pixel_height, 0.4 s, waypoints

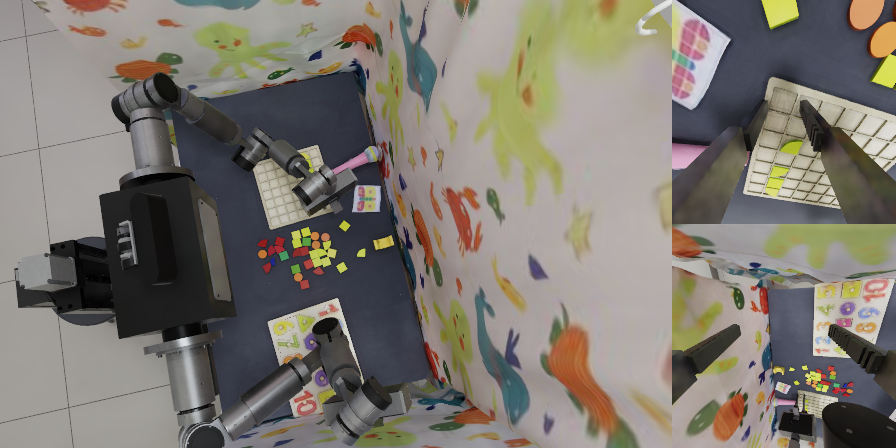R 100 1120 -173, 28 96 5, -94 28 -20, 92. L -21 1413 320, -1 100 0, -83 -1 -55, 33. Camera 1439, 0 98 18, 100 0 0

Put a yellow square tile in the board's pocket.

L344224024500462500498
